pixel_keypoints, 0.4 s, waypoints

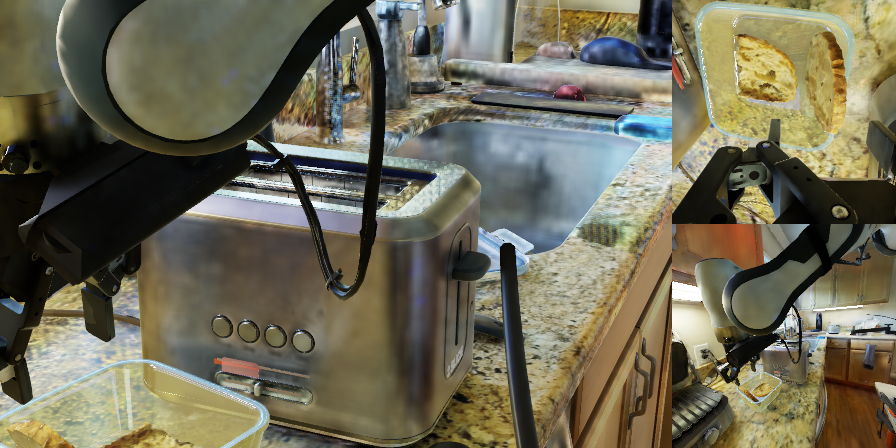R -178 87 671, -5 81 59, -57 46 -68, 69. Camera 444, 0 -94 -33

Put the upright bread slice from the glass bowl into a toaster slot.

R213573537283725535177847532
